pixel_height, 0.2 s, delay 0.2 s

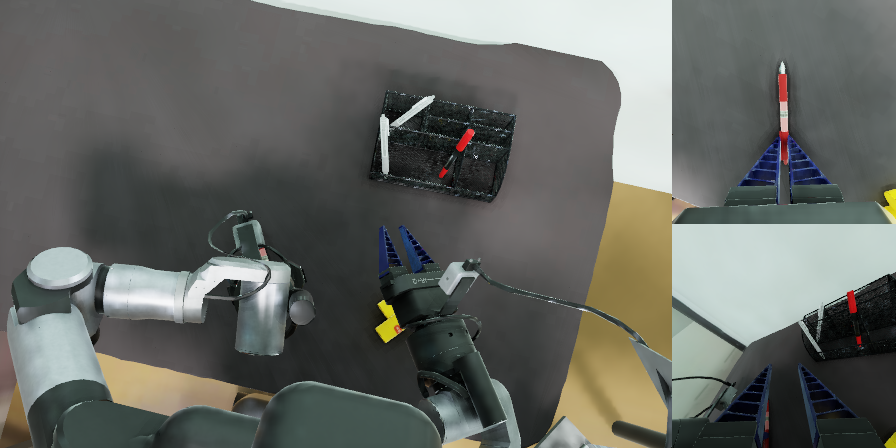R 87 1101 156, -30 17 94, 77 63 12, 39. L -117 1264 97, -7 97 25, 96 0 29, 12. Camera 1278, 0 99 15, 100 0 0

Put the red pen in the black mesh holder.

R394231177500500500499 L271278018501502500488
